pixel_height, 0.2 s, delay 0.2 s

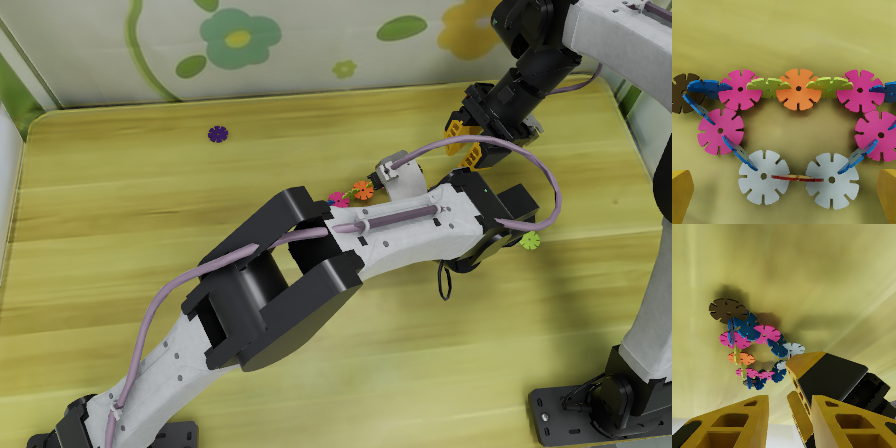R 201 626 418, -44 86 -25, 49 -1 -87, 21. L 98 685 348, -38 73 57, 86 5 50, 93. Camera 736, 4 90 44, 100 -4 0

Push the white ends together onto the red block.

R461155110500500500501 L390208078503501496501
